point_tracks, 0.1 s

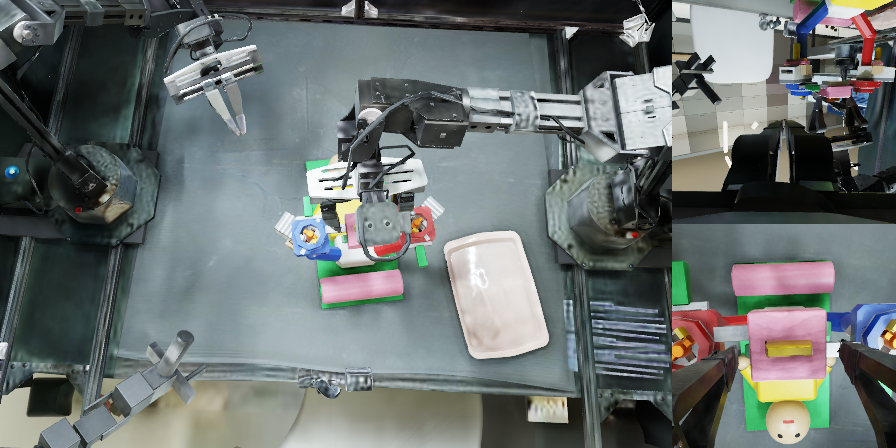R 43 -1 712, 2 61 79, -99 10 -5, 67. L -151 -148 764, 40 90 -17, 92 -38 12, 0. Camera 909, 1 -28 -96
0: (368.3, 164.5, 0.617)
1: (395.3, 220.2, 0.714)
2: (335.4, 226.2, 0.710)
10: (211.0, 63.1, 0.784)
11: (244.6, 126.2, 0.765)
12: (232.5, 130.9, 0.763)

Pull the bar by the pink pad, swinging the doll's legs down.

0: (366.3, 158.4, 0.624)
1: (394.9, 220.3, 0.714)
2: (334.6, 226.2, 0.709)
10: (205.1, 61.0, 0.781)
11: (238.5, 124.5, 0.762)
12: (226.2, 129.1, 0.760)
